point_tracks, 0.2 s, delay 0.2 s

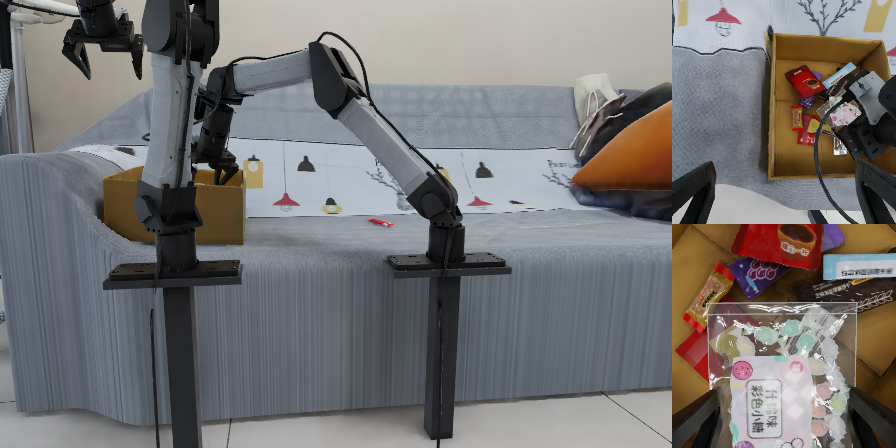R -304 -85 1082, -33 83 44, 68 -11 73, 81. L -434 -297 931, -11 64 76, 98 -4 18, 90. Camera 226, 0 -98 -18
0: (213.2, 138.1, 1.029)
1: (181.3, 187.7, 1.046)
2: (220.5, 185.1, 1.119)
10: (96.8, 11.4, 0.840)
11: (143.2, 72.0, 0.941)
12: (82.8, 71.3, 0.921)

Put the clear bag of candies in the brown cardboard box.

0: (206.7, 143.8, 1.033)
1: (172.5, 190.8, 1.049)
2: (209.3, 189.0, 1.123)
10: (96.8, 11.5, 0.840)
11: (143.2, 72.1, 0.941)
12: (82.8, 71.3, 0.921)
